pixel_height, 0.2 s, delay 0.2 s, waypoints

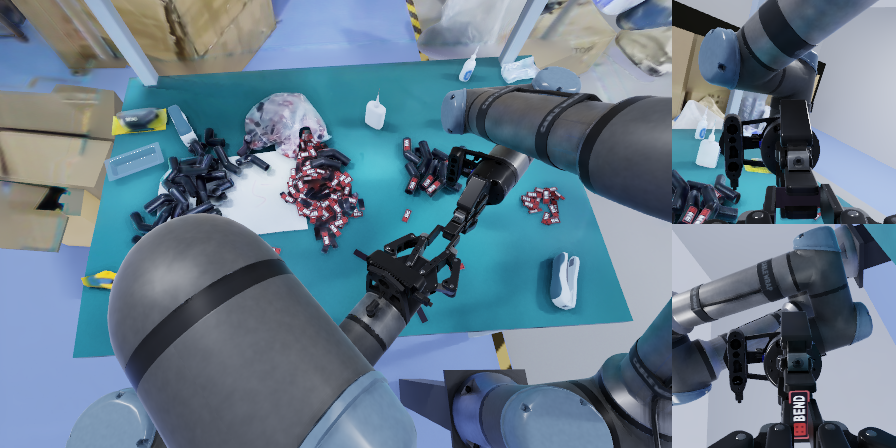R 201 557 222, -65 -10 -75, 15 95 -27, 13. L 188 556 211, 66 11 74, 73 -29 -62, 33. Camera 761, 0 92 39, 100 0 0

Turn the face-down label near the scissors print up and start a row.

R451231204500500500487 L445237205500500499519
